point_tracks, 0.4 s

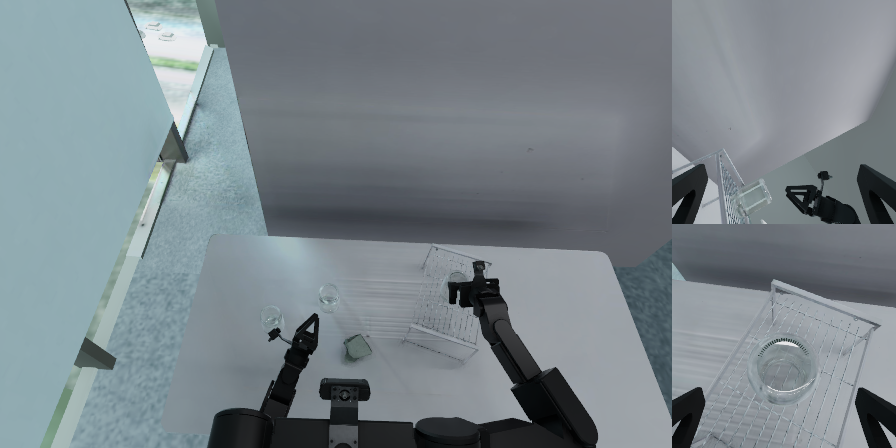R 395 181 1234, -8 -24 97, 99 -8 6, 98. L -62 282 1204, 43 -89 15, 8 -13 -99, 99. Camera 1432, 1 -57 -82
0: (483.0, 300.4, 1.118)
1: (447.0, 285.4, 1.230)
2: (485.1, 281.9, 1.237)
10: (297.1, 357.2, 1.186)
11: (315.5, 321.2, 1.145)
12: (314.5, 317.1, 1.262)

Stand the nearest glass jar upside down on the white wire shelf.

0: (484.7, 301.6, 1.116)
1: (448.4, 286.4, 1.229)
2: (487.0, 282.8, 1.235)
10: (297.1, 357.2, 1.186)
11: (315.5, 321.2, 1.145)
12: (314.5, 317.1, 1.263)
